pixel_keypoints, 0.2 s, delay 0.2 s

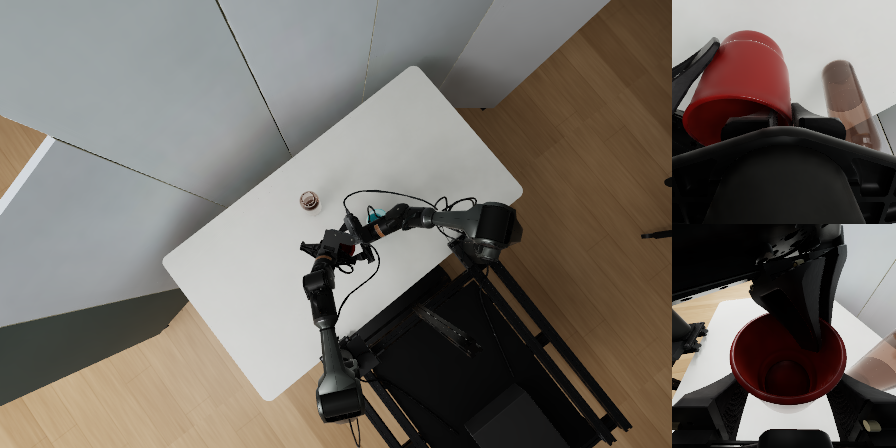R 18 74 1009, -80 43 42, -43 -90 9, 78. L -12 55 972, 13 -38 91, -96 -27 2, 12. Camera 1164, 0 -8 -100

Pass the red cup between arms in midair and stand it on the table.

R538511501509546503502523499 L490556500487524501506531500
